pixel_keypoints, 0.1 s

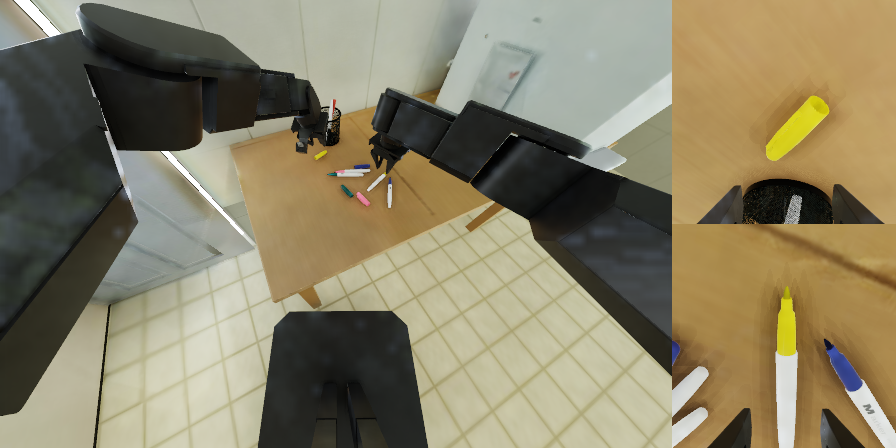R 148 -174 582, 0 50 87, 74 58 -34, 31. L -60 -271 625, 20 28 94, -96 -14 24, 41. Base. Camera 470, 0 -50 -87

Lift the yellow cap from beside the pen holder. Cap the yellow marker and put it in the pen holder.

R557363500540409503555423497 L470339511473382510493383506 B500500500
